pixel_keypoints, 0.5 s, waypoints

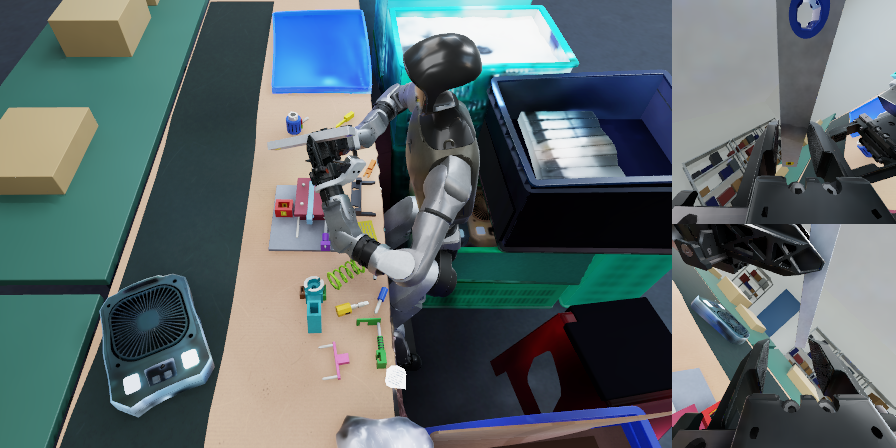R -66 -171 1040, -76 28 -58, -21 -96 -19, 42. L -41 -180 958, -31 -95 10, 54 -8 84, 28. Camera 948, 0 -61 -79

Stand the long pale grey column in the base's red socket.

R514381491478397477476361486 L498453500483375488479375512
